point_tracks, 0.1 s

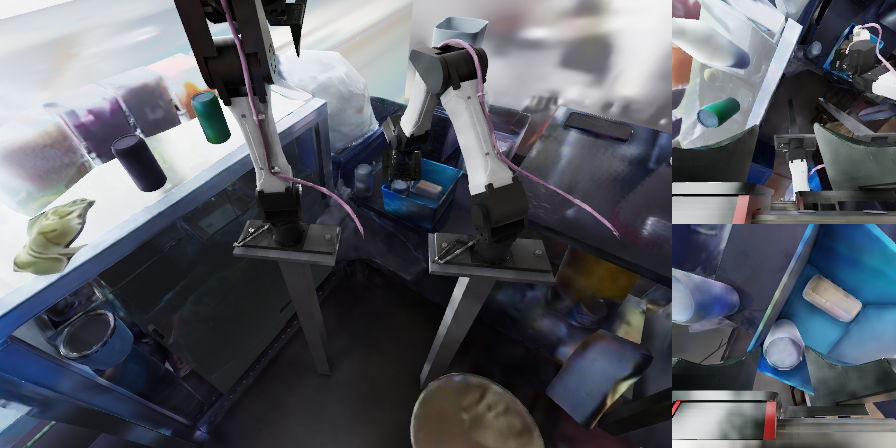R 213 -132 1055, 14 23 96, 99 2 -15, 70. L -124 -372 671, 13 27 96, 98 8 -16, 87. Camera 818, -7 -67 -74
0: (402.0, 170.1, 0.940)
1: (386.2, 184.3, 1.062)
2: (413.9, 184.3, 1.048)
10: (256.3, -6.0, 0.557)
11: (301.8, 48.1, 0.663)
12: (253.6, 48.5, 0.680)

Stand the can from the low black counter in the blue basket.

0: (402.3, 168.9, 0.935)
1: (385.3, 183.5, 1.058)
2: (415.1, 183.6, 1.043)
10: (256.3, -6.1, 0.556)
11: (301.8, 48.0, 0.663)
12: (253.6, 48.4, 0.680)
